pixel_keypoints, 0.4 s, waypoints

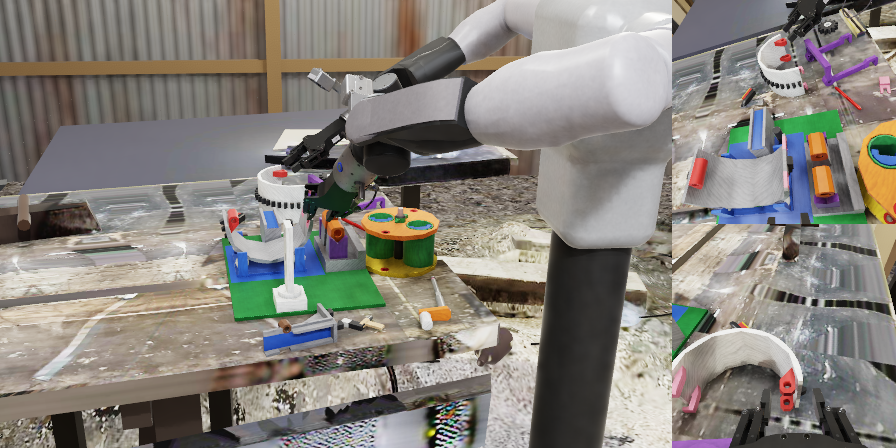R -88 -126 1570, -78 60 -16, -42 -34 84, 39. L -23 -17 1184, -32 38 87, 95 17 28, 23. Camera 531, 0 -93 -36

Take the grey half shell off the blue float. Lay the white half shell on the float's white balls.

R494372498455429496444416500 L503452529491500527466494527
